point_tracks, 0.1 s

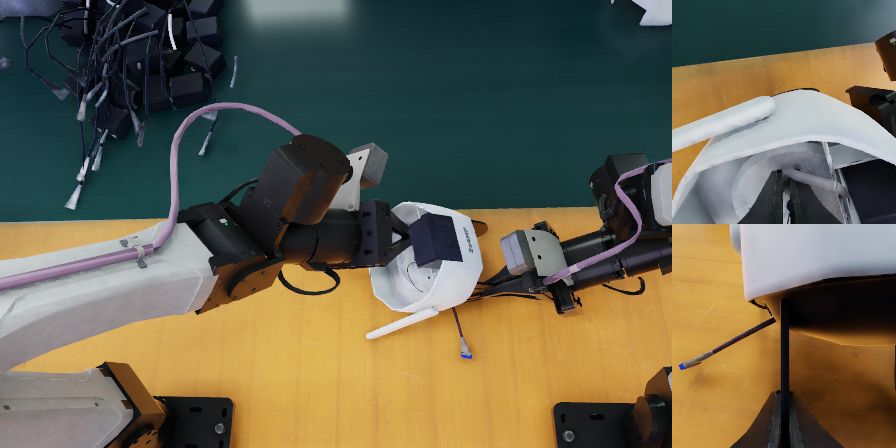R 185 79 651, -83 33 45, -16 -91 39, 3. L 79 15 625, 80 3 61, 60 -10 -79, 3. Camera 690, -11 -37 -92
0: (595.2, 259.1, 0.598)
1: (493.2, 298.8, 0.647)
2: (488.1, 280.5, 0.656)
10: (319.4, 235.7, 0.552)
11: (411.6, 236.3, 0.615)
12: (397.3, 237.9, 0.634)

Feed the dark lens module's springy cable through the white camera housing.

0: (595.1, 259.1, 0.598)
1: (492.9, 297.6, 0.647)
2: (488.4, 281.6, 0.655)
10: (315.9, 251.2, 0.544)
11: (406.2, 241.1, 0.612)
12: (394.1, 244.9, 0.627)
